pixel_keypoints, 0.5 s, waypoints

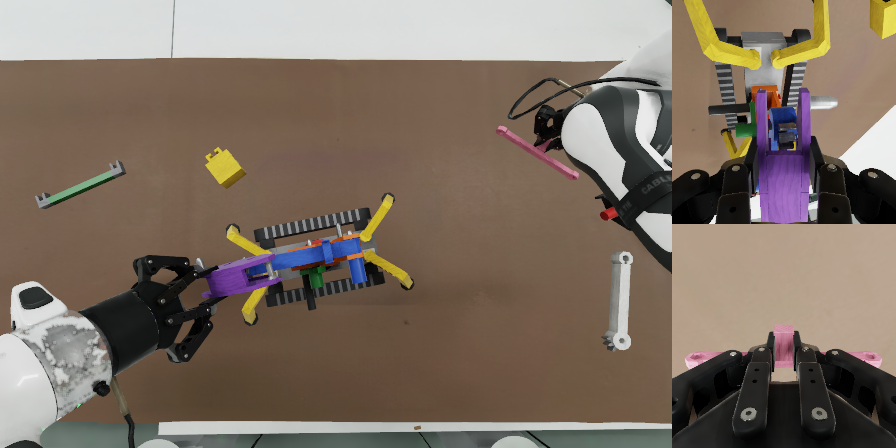R 431 -165 710, -1 12 99, 83 55 -6, 18. L -173 85 486, 43 -23 87, -30 -95 -10, 38. Camera 748, 0 -11 -99

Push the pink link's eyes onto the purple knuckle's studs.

R749345500703378499711385501 L302652506378580508382600501
